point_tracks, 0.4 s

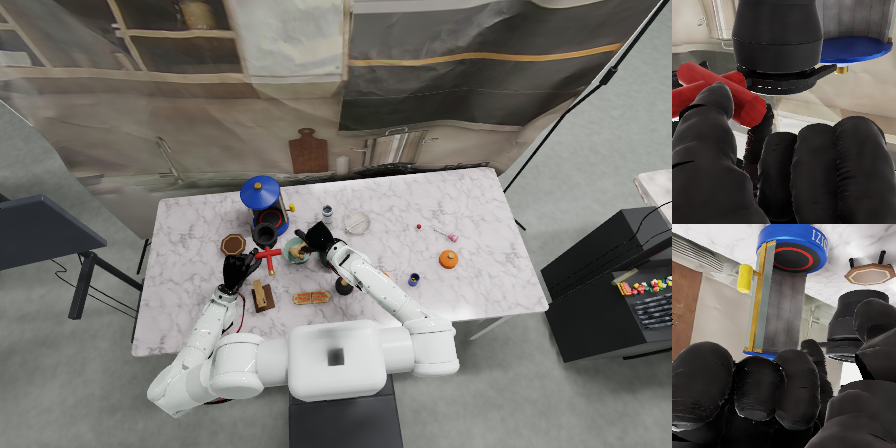R -123 61 1282, -67 31 67, 34 94 -10, 39, tips -6 -135 202, -11 -173 191, -12 -132 120, 20 -127 119, 24 -145 107. L -276 111 1251, 83 -36 43, -20 -91 -37, 18, tips -8 139 208, -3 162 190, -15 134 118, 3 130 109, 11 131 104. Camera 1367, -3 -48 -88
0: (323.8, 230.7, 1.202)
1: (299.8, 233.0, 1.285)
2: (305.0, 248.2, 1.279)
3: (-0.006, -0.135, 0.202)
4: (-0.011, -0.173, 0.191)
5: (-0.012, -0.132, 0.120)
6: (0.020, -0.127, 0.119)
7: (0.024, -0.145, 0.107)
10: (226.4, 269.0, 1.199)
11: (257.2, 250.4, 1.244)
12: (260.2, 259.7, 1.258)
13: (-0.008, 0.139, 0.208)
14: (-0.003, 0.162, 0.190)
15: (-0.015, 0.134, 0.118)
16: (0.003, 0.130, 0.109)
17: (0.011, 0.131, 0.104)

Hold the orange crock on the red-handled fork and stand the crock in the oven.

0: (312.9, 242.8, 1.172)
1: (284.9, 238.7, 1.240)
2: (288.3, 256.0, 1.239)
10: (226.4, 269.1, 1.199)
11: (258.0, 252.7, 1.247)
12: (259.6, 257.6, 1.254)
